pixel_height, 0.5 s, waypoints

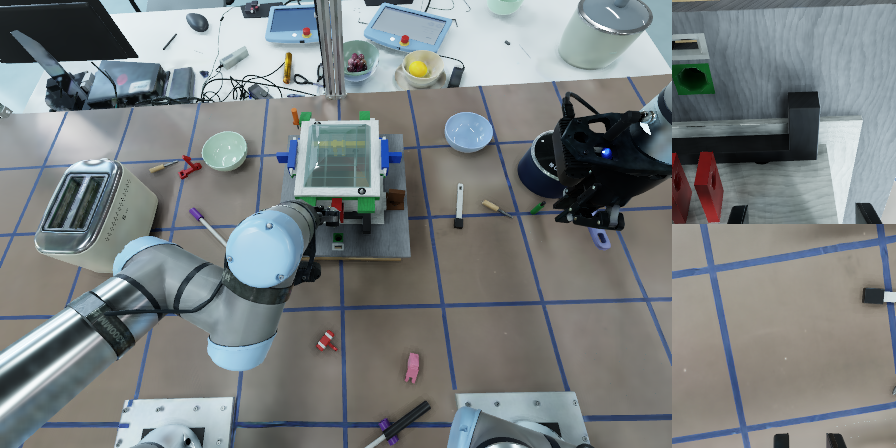R 336 462 224, 0 100 0, 14 0 99, 20. L -90 560 285, 2 82 57, -100 -1 4, 52. Camera 795, -5 91 41, 100 6 0

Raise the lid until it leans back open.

R565211333500500500499 L308210232500500500496
